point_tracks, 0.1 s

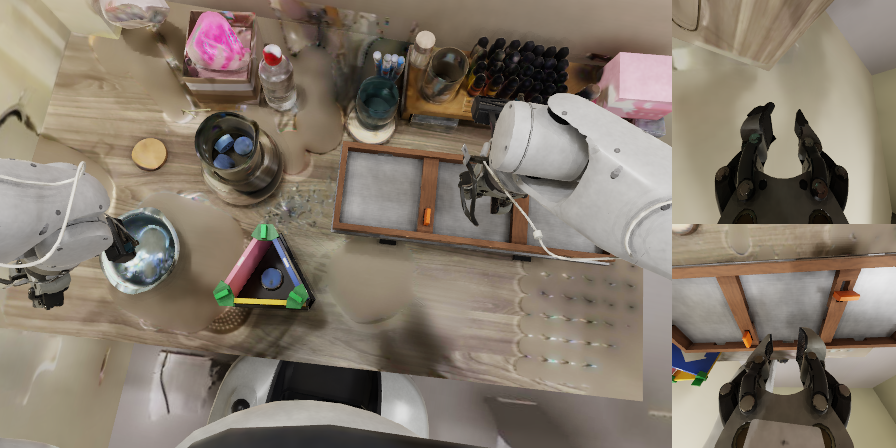R 232 -46 756, 1 17 99, 99 14 -3, 33. L -443 101 705, -55 45 70, 47 86 -18, 26. Camera 913, 0 -17 -99
0: (507.3, 174.8, 0.637)
1: (464.5, 192.6, 0.757)
2: (497.9, 197.3, 0.755)
10: (48.8, 259.9, 0.621)
11: (44.0, 305.6, 0.701)
12: (32.9, 278.1, 0.710)

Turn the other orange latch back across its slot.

0: (462.1, 190.5, 0.636)
1: (427.4, 207.1, 0.755)
2: (457.3, 210.5, 0.754)
10: (48.8, 259.9, 0.621)
11: (44.0, 305.9, 0.701)
12: (32.7, 277.9, 0.710)
